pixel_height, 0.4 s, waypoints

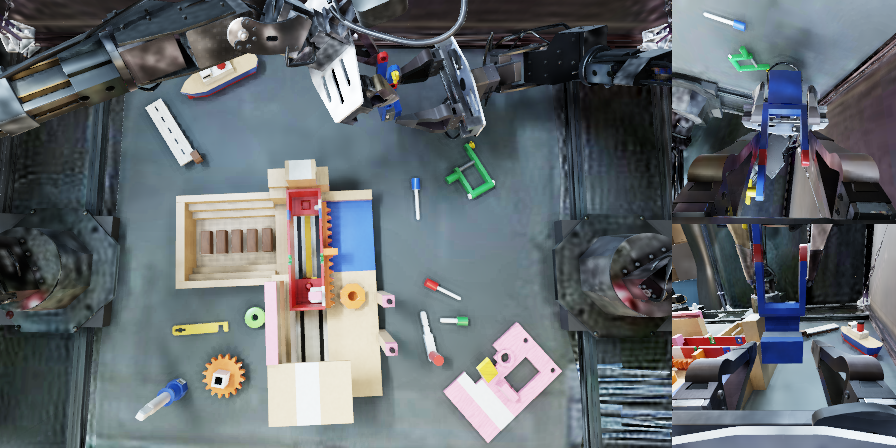R 97 548 249, -96 2 -27, -26 12 96, 53. L 63 478 246, 73 68 11, -26 12 96, 44. Camera 699, 0 99 12, 100 0 0

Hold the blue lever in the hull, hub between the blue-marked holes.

R419095153500501500501 L386078223500500500456
